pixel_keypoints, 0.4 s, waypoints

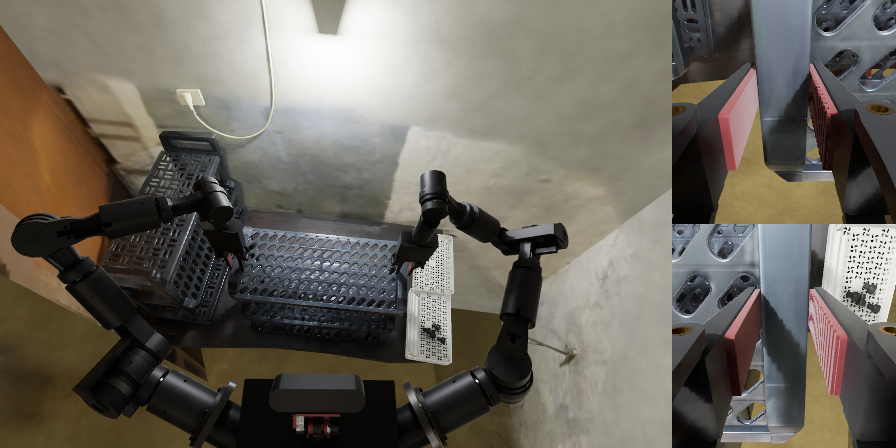R 210 144 1090, -3 48 88, 100 10 -2, 28. L -310 130 1096, -3 59 80, 100 9 -3, 28. Camera 1461, 3 -52 -85

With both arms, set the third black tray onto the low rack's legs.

R575547502563569502570570502 L394533502407564502395563502
